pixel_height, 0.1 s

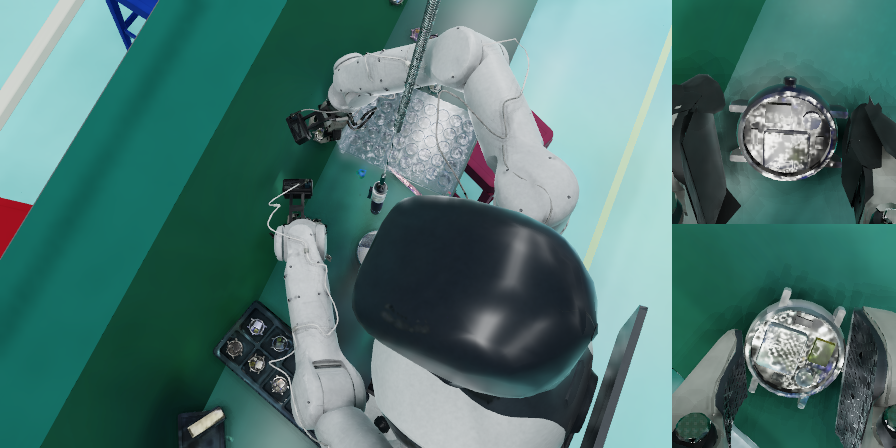R -38 1357 553, -35 93 -14, -39 0 92, 35. L -73 1357 314, -1 92 38, 100 0 2, 41. Camera 1372, 0 97 23, 100 0 0

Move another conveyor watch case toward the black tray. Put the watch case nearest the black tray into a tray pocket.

R321131039500500500490 L306223039500500500483
